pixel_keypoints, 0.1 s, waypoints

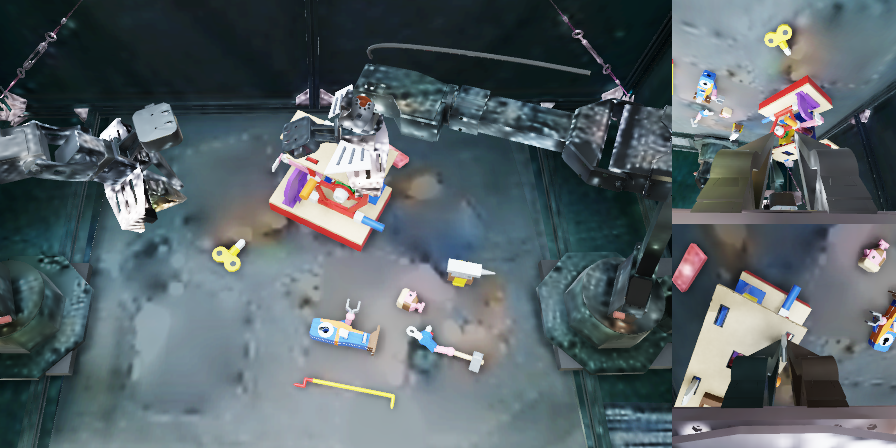R 44 -71 921, -1 46 89, 2 89 -46, 4. L -220 -46 835, 57 17 80, -36 -83 43, 18. Camera 961, 1 -45 -89

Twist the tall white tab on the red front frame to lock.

R533362499527423499530439501 L267420500340438498346466500
